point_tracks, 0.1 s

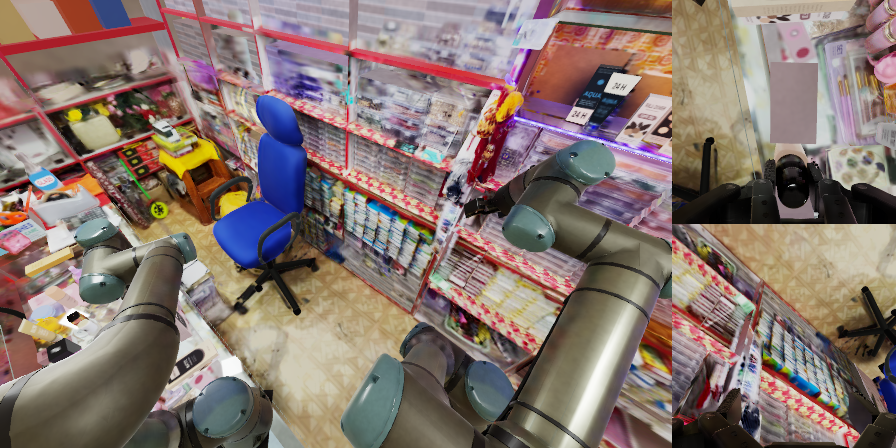R 402 -26 732, -2 24 97, -100 3 -3, 87. L -555 230 841, 0 69 73, -80 44 -41, 28. Camera 925, 1 -69 -73
0: (511.1, 200.1, 0.616)
1: (501.6, 213.8, 0.734)
2: (463.1, 214.9, 0.731)
10: (139.4, 276.5, 0.753)
11: (151.5, 301.3, 0.831)
12: (167.8, 293.0, 0.851)

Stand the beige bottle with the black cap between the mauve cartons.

0: (511.1, 200.1, 0.616)
1: (501.6, 213.8, 0.734)
2: (463.0, 214.9, 0.731)
10: (142.2, 279.4, 0.765)
11: (158.7, 301.3, 0.848)
12: (165.5, 297.8, 0.857)
